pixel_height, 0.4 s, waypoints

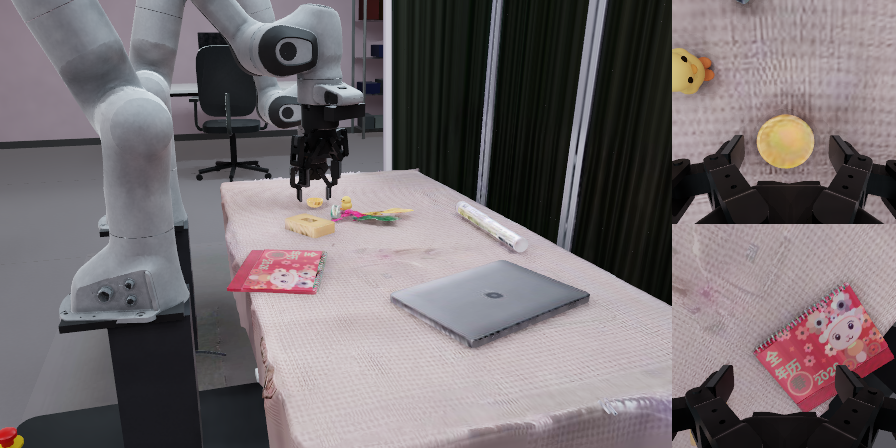R -31 276 1126, 0 100 1, -67 0 -75, 85. L -65 442 1591, 0 100 1, -97 0 -24, 72. Camera 470, 0 31 95, 100 0 0

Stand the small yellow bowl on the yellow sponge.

R321180194 L315197027500500500501
